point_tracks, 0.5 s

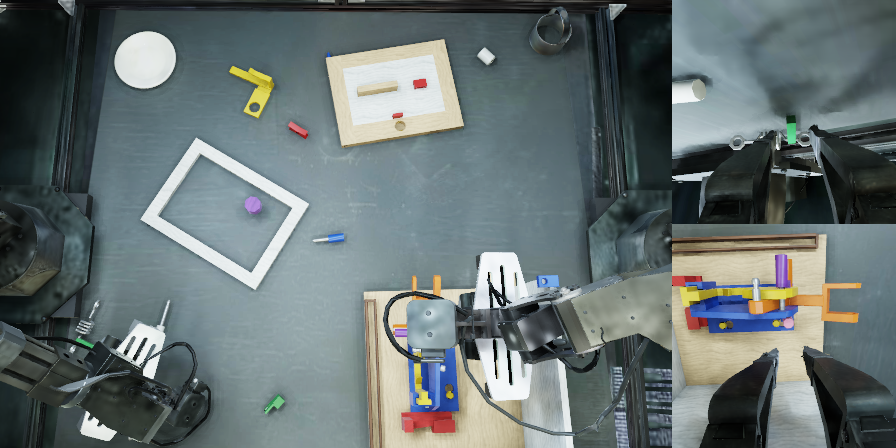R 156 126 689, -25 19 95, -1 -98 20, 17. L -335 188 811, -55 -9 83, -43 89 -18, 25. Camera 857, 0 -20 -98
0: (519.7, 325.1, 0.575)
1: (465.3, 343.0, 0.685)
2: (463.5, 312.3, 0.692)
10: (121.4, 382.5, 0.711)
11: (94.0, 370.0, 0.807)
12: (109.9, 340.6, 0.815)

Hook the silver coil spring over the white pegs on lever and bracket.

0: (519.8, 325.1, 0.575)
1: (465.3, 342.9, 0.685)
2: (463.6, 312.2, 0.692)
10: (119.0, 380.0, 0.716)
11: (90.9, 367.8, 0.811)
12: (107.0, 338.2, 0.820)
